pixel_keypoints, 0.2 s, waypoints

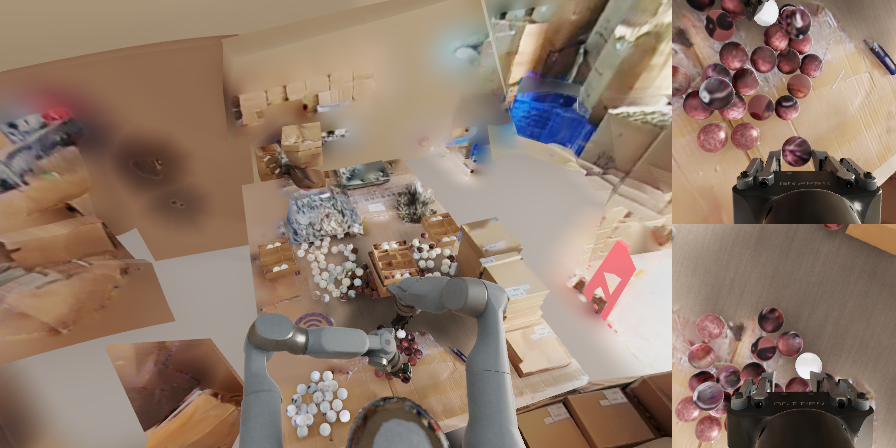R 254 441 1308, 0 71 70, 82 -40 40, 42. L 254 565 1174, 41 63 66, 89 -13 -43, 36. Camera 1310, -2 -71 -71

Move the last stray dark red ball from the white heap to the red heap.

R567637504558663506567653502 L560713506576729508564728504
